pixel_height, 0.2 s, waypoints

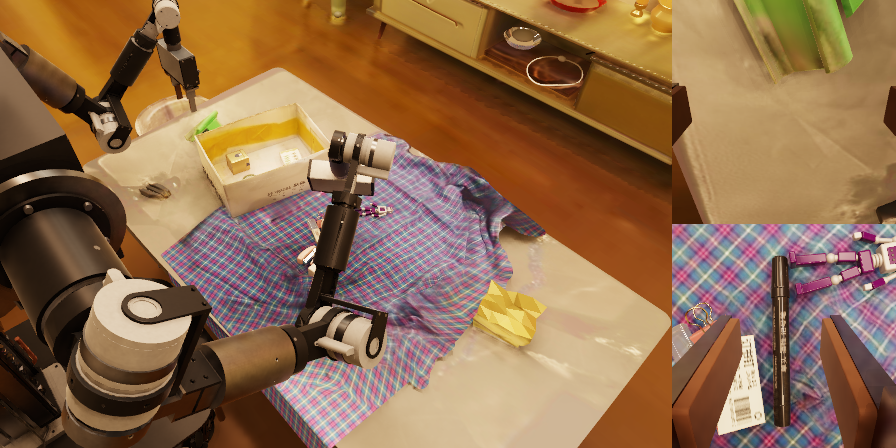R 22 893 888, 7 90 43, 99 -1 -13, 29. L -430 882 1262, -2 100 -3, 63 -2 -77, 74. Camera 1014, 0 75 67, 100 0 0

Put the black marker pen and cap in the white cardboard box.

R345207079499500500498
